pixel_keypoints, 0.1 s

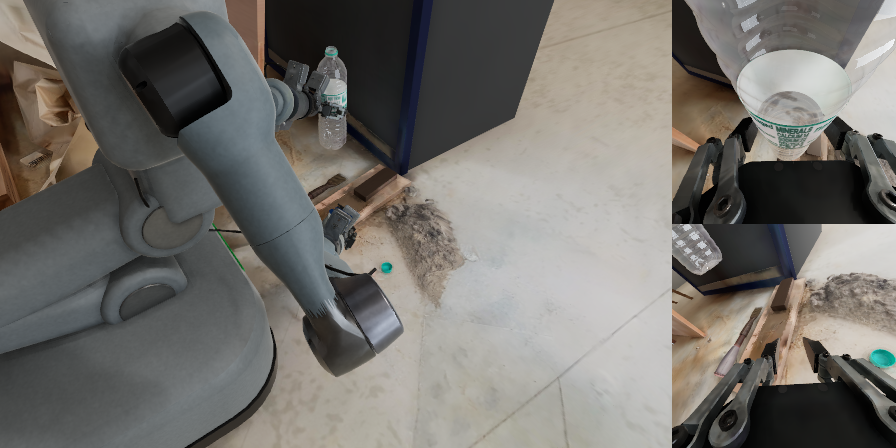R 28 0 1205, 26 -22 94, 83 55 -9, 35. L -6 -310 1220, 44 -18 88, 86 37 -35, 77. Camera 993, 0 -67 -74

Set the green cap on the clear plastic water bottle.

R507540493509511493530529490 L476324500506332506489322494
